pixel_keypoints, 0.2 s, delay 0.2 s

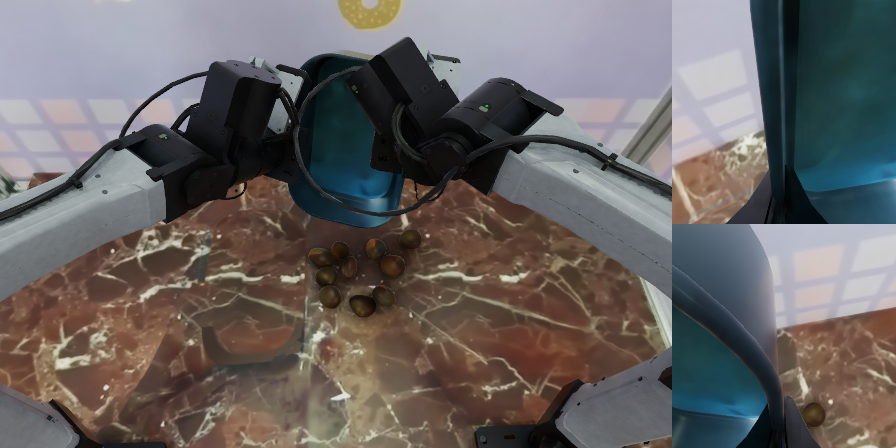R 98 -107 610, 6 -24 97, 99 15 -3, 3. L -58 -117 655, 34 -29 89, 92 32 -25, 3. Camera 709, 1 -55 -83

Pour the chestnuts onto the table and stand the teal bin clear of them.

R583364533565372531579375531 L419378527467376528456371527
